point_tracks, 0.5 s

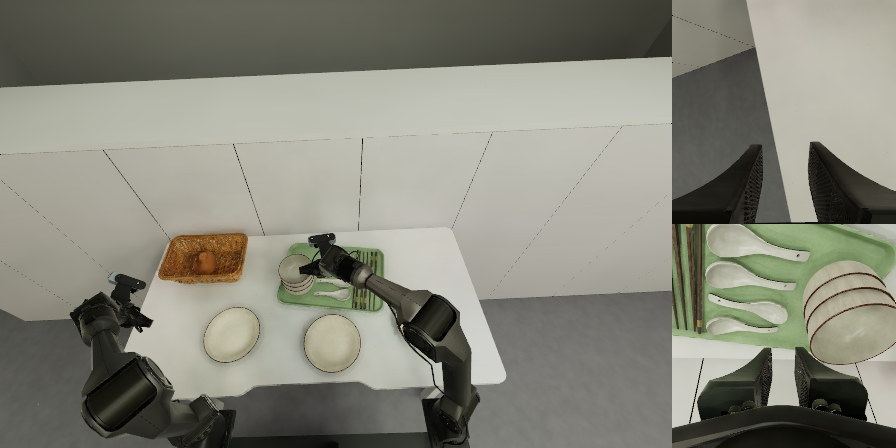R -33 139 931, -13 24 96, -98 12 -17, 17. L -580 250 830, -33 30 90, 90 40 19, 26. Camera 987, -3 -65 -76
0: (329.6, 264.1, 0.816)
1: (331.1, 267.7, 0.934)
2: (319.3, 269.4, 0.928)
10: (112.4, 312.6, 0.723)
11: (135.7, 316.9, 0.835)
12: (118.6, 311.2, 0.826)

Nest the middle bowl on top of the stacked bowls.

0: (342.2, 275.6, 0.788)
1: (347.5, 277.5, 0.910)
2: (321.5, 281.1, 0.894)
10: (112.4, 312.6, 0.723)
11: (135.7, 316.9, 0.835)
12: (118.7, 311.2, 0.826)
